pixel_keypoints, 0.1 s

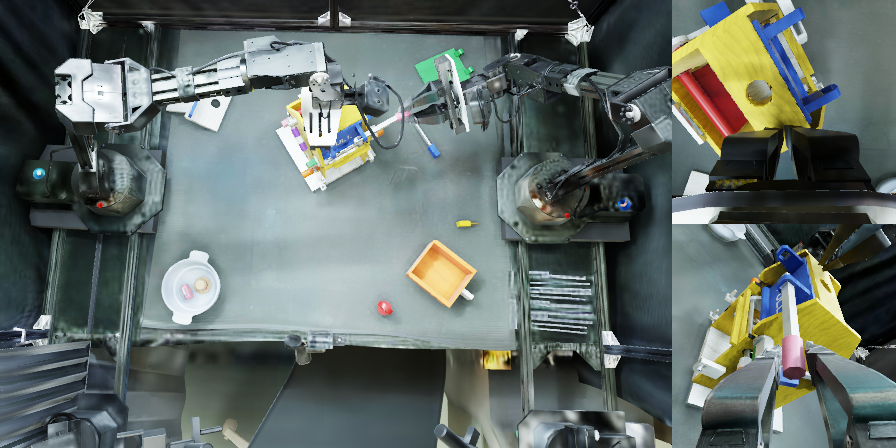R 132 -211 922, -92 38 9, -36 -73 -58, 14. L -35 -178 886, 0 22 97, 2 97 -22, 0. Camera 1064, 1 -19 -98

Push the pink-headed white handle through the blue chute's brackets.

R623302499565346495563333504 L481315518482368515481354515
